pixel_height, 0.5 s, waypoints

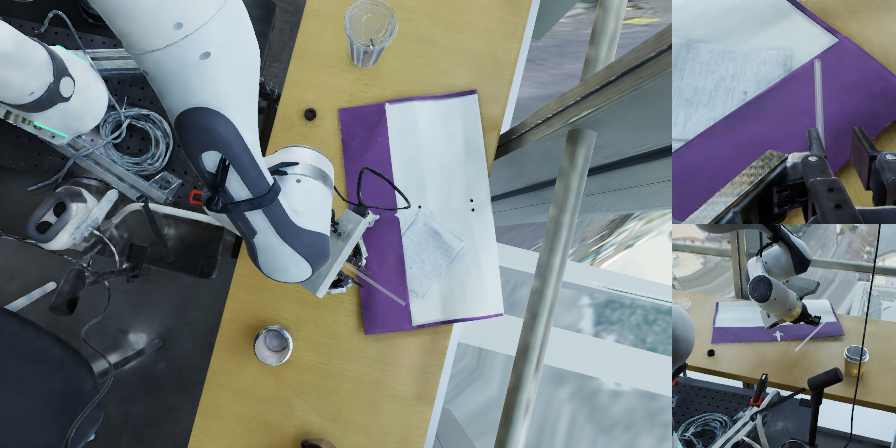R 49 792 -64, 63 65 -42, -53 -3 -85, 24. Camera 867, 0 100 4, 100 0 0

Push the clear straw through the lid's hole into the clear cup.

R371281053501502496501
